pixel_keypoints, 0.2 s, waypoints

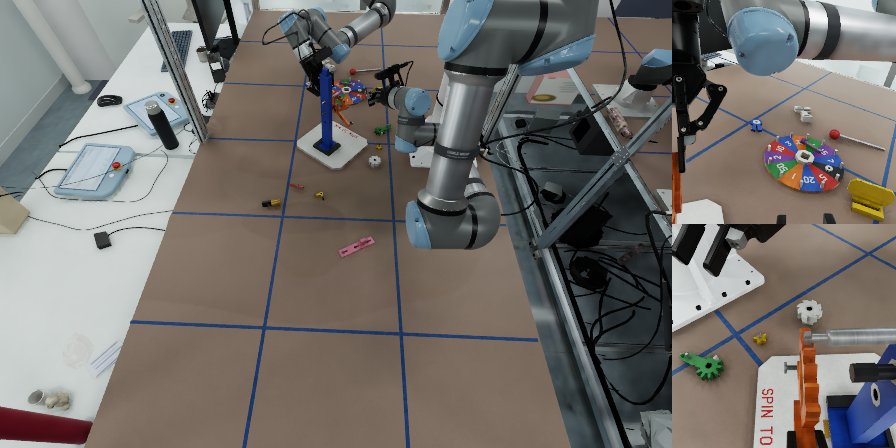R -24 -491 1351, 47 77 42, -67 63 -40, 16. L 146 -492 1287, -33 -42 85, 88 -47 11, 28. Camera 1006, 0 -57 -82

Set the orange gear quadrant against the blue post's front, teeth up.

R475274493492316491489320495 L553310499543302499534308500
